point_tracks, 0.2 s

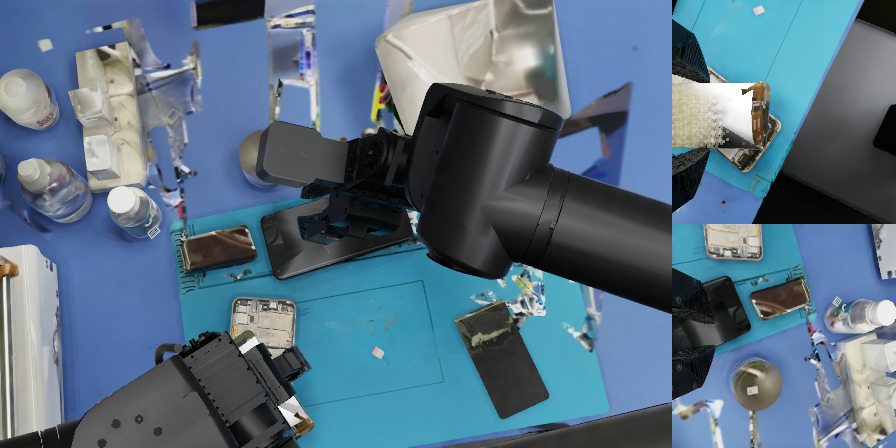R -30 -18 936, -42 11 90, 13 -97 18, 22. L -82 178 902, 0 19 98, -82 56 -11, 61. Camera 993, 0 -19 -98
0: (358.0, 191.3, 0.829)
1: (306.1, 226.1, 0.933)
2: (311.5, 188.8, 0.940)
10: (246.0, 393.1, 0.784)
11: (225.4, 415.2, 0.897)
12: (289.5, 370.3, 0.906)

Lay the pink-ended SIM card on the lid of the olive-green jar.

0: (374.7, 220.7, 0.829)
1: (320.8, 251.2, 0.934)
2: (327.4, 214.3, 0.942)
10: (246.0, 393.1, 0.784)
11: (230.4, 411.7, 0.898)
12: (284.5, 373.8, 0.906)
